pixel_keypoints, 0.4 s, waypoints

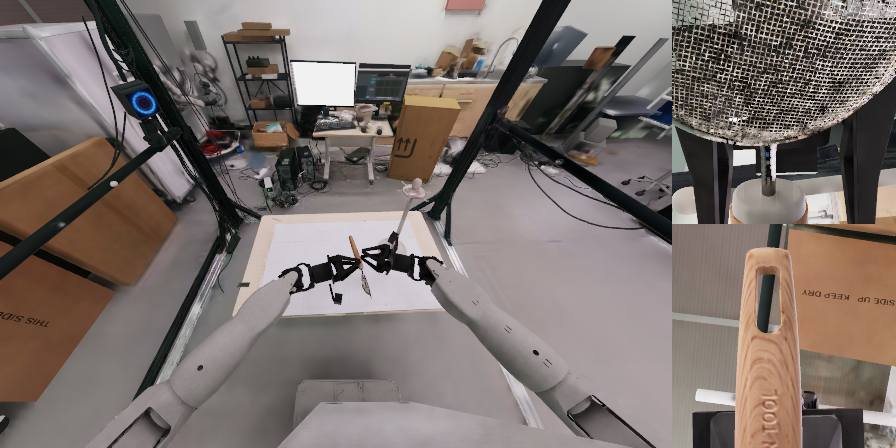R 96 103 632, -97 -21 13, 0 56 83, 51. L 68 128 610, 97 -22 14, 0 52 85, 22. Base. Camera 825, 0 -65 -76

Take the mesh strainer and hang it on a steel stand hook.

R559557501525537497522553509 L485573500520560485521558515 B500500500
